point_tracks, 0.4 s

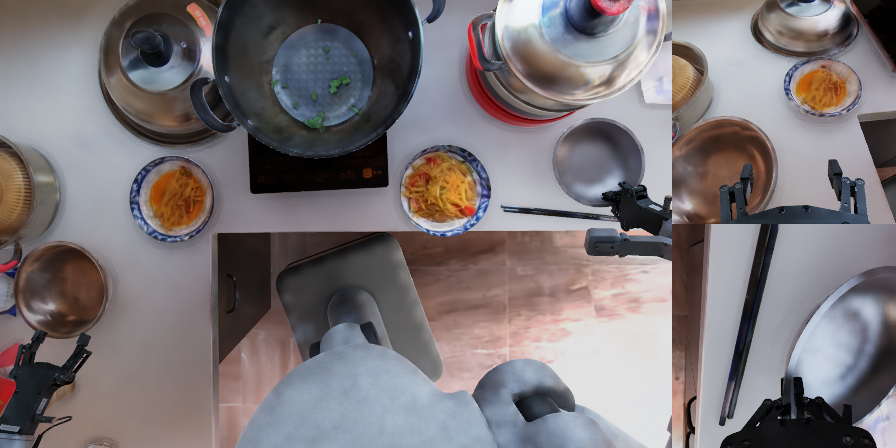R 546 -52 700, -9 -44 89, -25 -85 -45, 4. L -462 196 590, 7 -82 56, 100 5 -5, 70. Camera 770, -4 1 -100
0: (666.5, 224.5, 0.593)
1: (609.8, 202.8, 0.705)
2: (611.0, 192.3, 0.695)
10: (19.1, 422.7, 0.522)
11: (86.2, 342.7, 0.587)
12: (34.4, 339.2, 0.592)

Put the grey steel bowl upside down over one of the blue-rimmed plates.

0: (681.7, 249.8, 0.544)
1: (609.5, 212.6, 0.642)
2: (613.5, 203.7, 0.630)
